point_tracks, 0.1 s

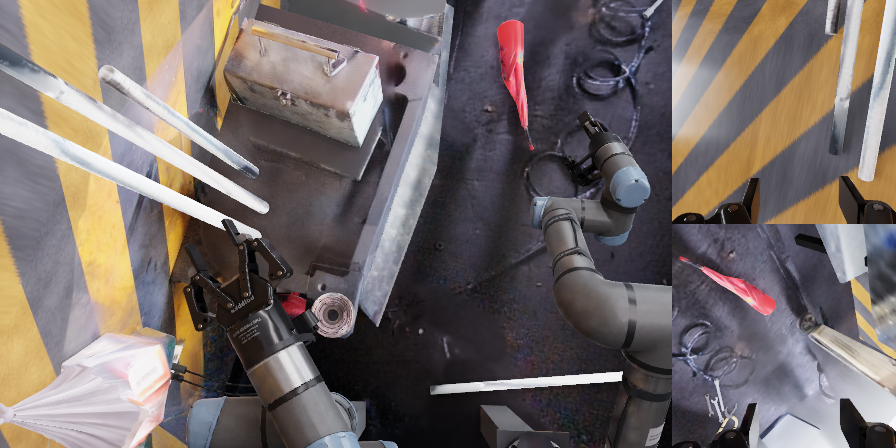R 630 -249 1662, 3 -58 81, -69 -60 -40, 58. L -157 18 843, -50 -84 23, -81 54 22, 57. Camera 2526, -13 -16 -98
0: (604.8, 146.7, 1.564)
1: (598.9, 133.6, 1.678)
2: (581.9, 112.5, 1.646)
10: (255.8, 321.6, 0.816)
11: (187.2, 254.9, 0.851)
12: (234.7, 221.7, 0.834)

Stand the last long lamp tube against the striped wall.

0: (607.9, 149.4, 1.570)
1: (602.0, 136.5, 1.684)
2: (585.8, 115.0, 1.652)
10: (255.9, 321.5, 0.816)
11: (187.2, 254.8, 0.852)
12: (234.8, 221.5, 0.835)
